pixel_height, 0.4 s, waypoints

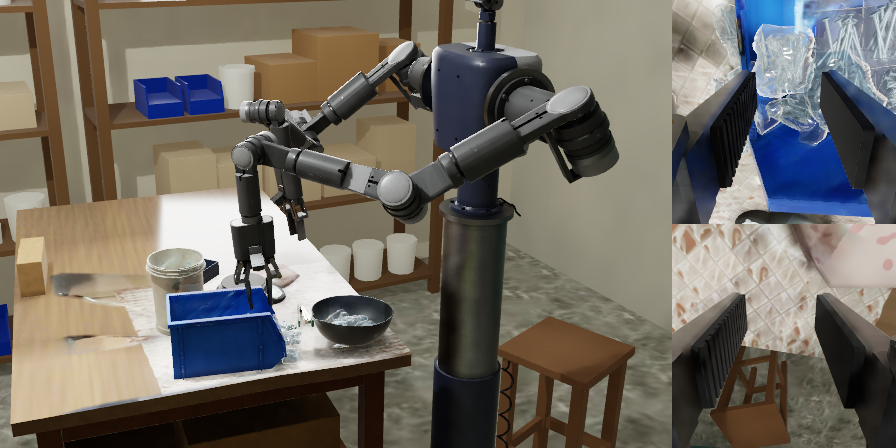R -103 754 1996, 13 99 6, -50 2 86, 38. L -167 767 1606, 6 100 4, -98 7 -21, 35. Camera 908, 0 34 94, 100 0 0

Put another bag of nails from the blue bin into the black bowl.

R297233154500500500502 L265330066498500506502
